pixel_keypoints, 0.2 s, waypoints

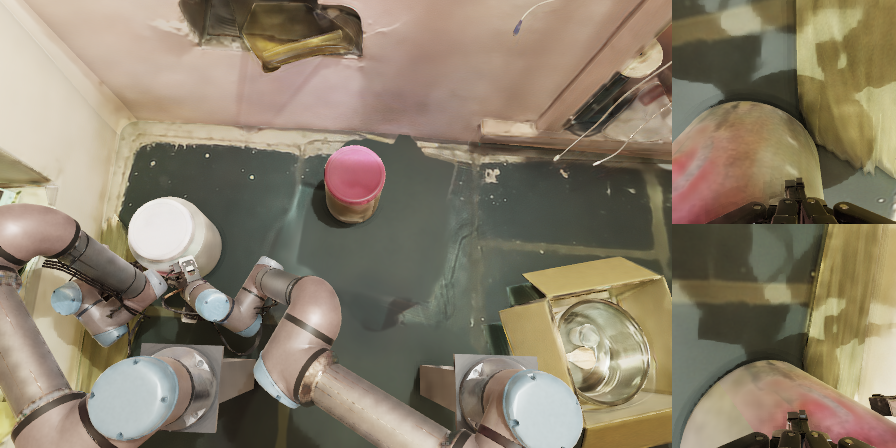R -477 167 1476, -54 -15 83, -80 -23 -56, 1. L -616 124 1490, 19 -22 96, -96 -23 14, 1. Camera 1629, 0 -26 -97

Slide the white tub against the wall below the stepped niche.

R363574502356561503346559500 L285553503305534503315539502
